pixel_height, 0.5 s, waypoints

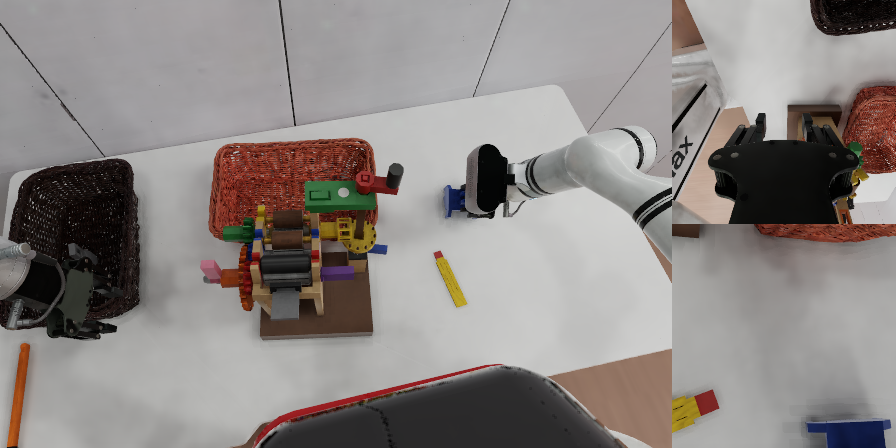R 245 732 422, -24 91 34, 4 -34 94, 36. L -280 543 158, 26 97 1, -4 0 100, 38. Camera 792, 0 89 45, 100 0 0

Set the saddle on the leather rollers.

R468198059500500501464 L105309248500500500501
